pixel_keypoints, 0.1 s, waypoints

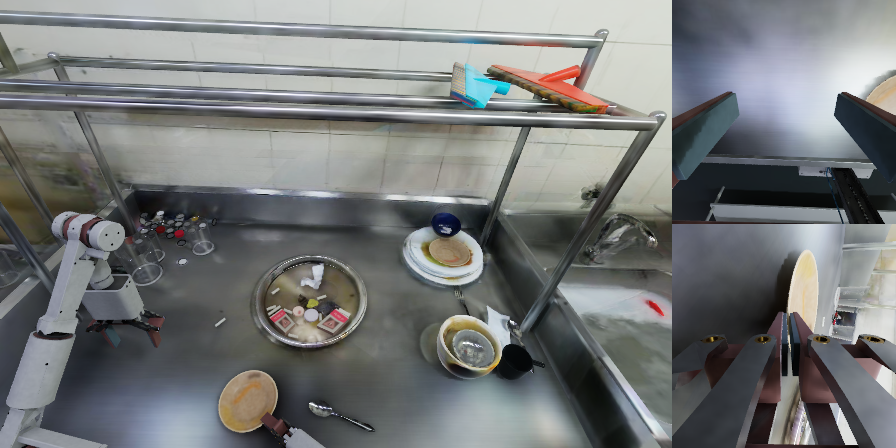R -147 434 703, -70 -5 71, -31 -87 -37, 3. L -430 260 693, -3 81 58, 100 0 5, 78. Base. Camera 760, 2 -81 -58

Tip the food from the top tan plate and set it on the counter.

R467838501435798499432790503 L283625500 B500500500
